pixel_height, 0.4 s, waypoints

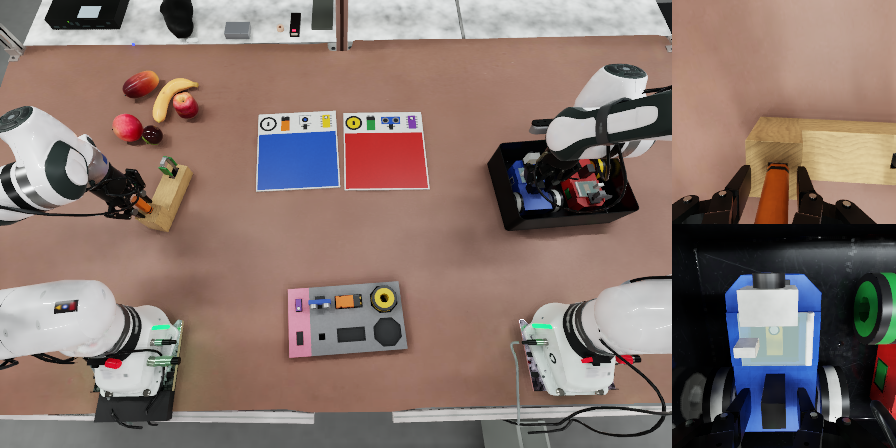R 540 853 430, 2 98 -19, 100 -1 7, 42. L -532 834 369, 10 99 -4, 19 2 98, 41. Camera 936, -2 93 36, 100 2 0

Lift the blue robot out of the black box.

R537187075499500500500 L144207101502503498501
